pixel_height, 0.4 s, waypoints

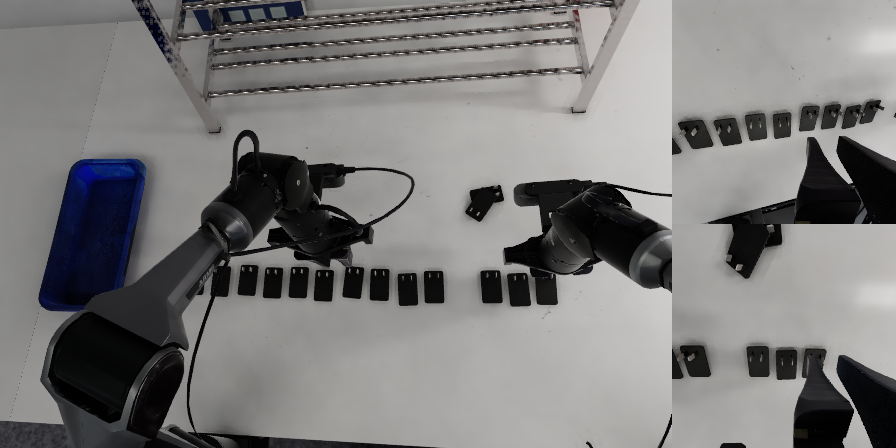R 201 772 251, 3 99 10, 100 -3 1, 26. L -101 734 264, 19 98 -9, 97 -20 -10, 26. Camera 823, -13 91 39, 99 14 0

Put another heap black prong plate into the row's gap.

R542230094509412494501 L337257089500500500501
